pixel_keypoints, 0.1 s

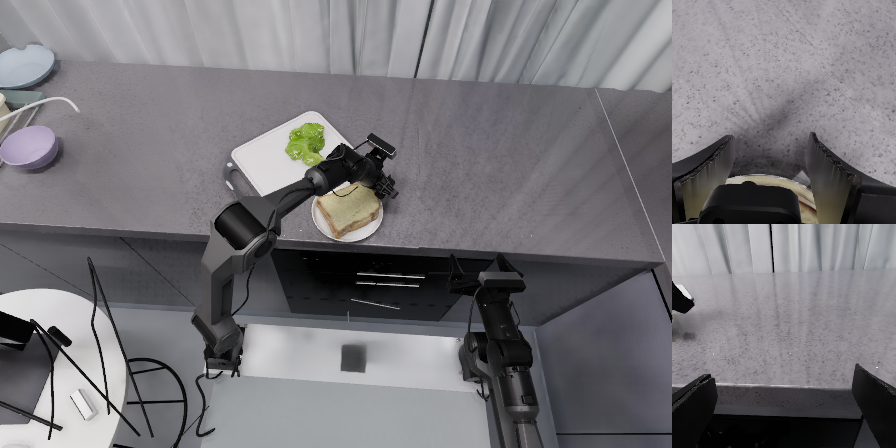R 314 80 828, -3 -75 66, 100 0 5, 100. L 109 -109 944, 38 8 92, 69 64 -34, 57. Camera 815, 0 -49 -87

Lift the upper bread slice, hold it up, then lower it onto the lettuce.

L527423502552450503532425500
